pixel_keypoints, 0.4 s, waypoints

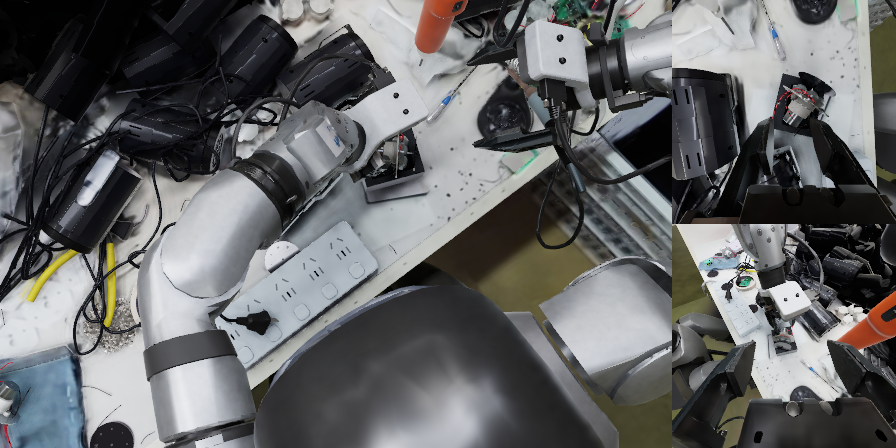R 146 -122 596, -82 13 56, -5 -99 16, 79. L 46 -92 718, 38 -7 92, 49 86 -13, 39. Camera 761, 0 -16 -99

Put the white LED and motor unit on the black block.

R773269500649393499640246501 L457387378522433394495360398
